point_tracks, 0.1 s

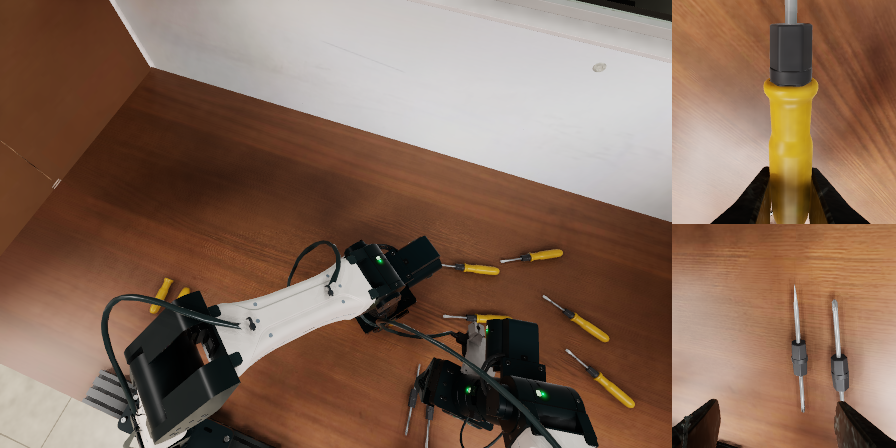R 167 276 610, -30 31 90, 88 46 13, 56. L 94 169 687, 21 45 87, 85 -52 6, 17. Camera 771, 0 -41 -91
0: (482.8, 397.9, 0.501)
1: (416.3, 379.6, 0.605)
2: (454.4, 398.0, 0.615)
10: (378.9, 296.0, 0.583)
11: (394.2, 308.3, 0.688)
12: (377.6, 318.8, 0.686)

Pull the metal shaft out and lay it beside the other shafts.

0: (485.7, 384.8, 0.508)
1: (408.3, 364.3, 0.595)
2: (440.5, 380.0, 0.622)
10: (360.4, 327.7, 0.565)
11: (391.0, 346.2, 0.651)
12: (380.5, 348.2, 0.658)
